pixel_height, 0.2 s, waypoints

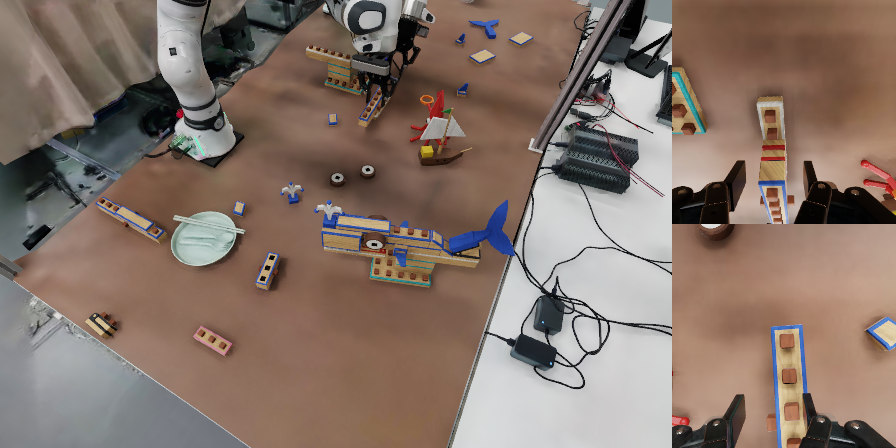R 127 800 1068, -5 98 -17, -88 4 48, 52. L 205 792 1237, -25 85 -46, 89 0 -47, 52. Camera 901, -1 82 57, 100 1 0

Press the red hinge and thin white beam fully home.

R378092112511497498500 L393073101500499501501
